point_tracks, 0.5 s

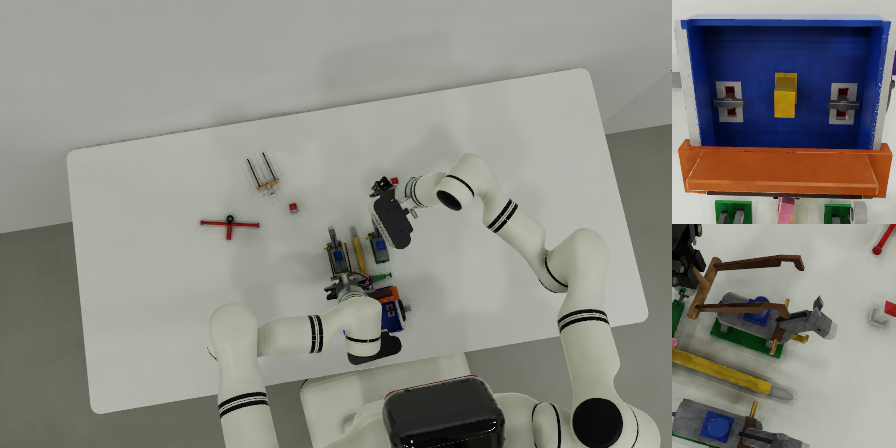R 91 -49 1293, -35 5 94, -49 -86 -14, 25. L 18 122 1297, -7 -16 99, -97 25 -3, 8. Camera 1385, -1 -16 -99
0: (405.3, 195.2, 1.181)
1: (384.6, 209.8, 1.296)
2: (374.1, 191.1, 1.290)
10: (350.0, 297.9, 1.178)
11: (338.3, 283.9, 1.296)
12: (351.3, 280.6, 1.297)

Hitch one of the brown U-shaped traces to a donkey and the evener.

0: (405.3, 195.2, 1.181)
1: (384.7, 210.0, 1.296)
2: (374.0, 190.9, 1.290)
10: (350.4, 297.6, 1.186)
11: (340.7, 283.6, 1.305)
12: (349.9, 281.3, 1.305)
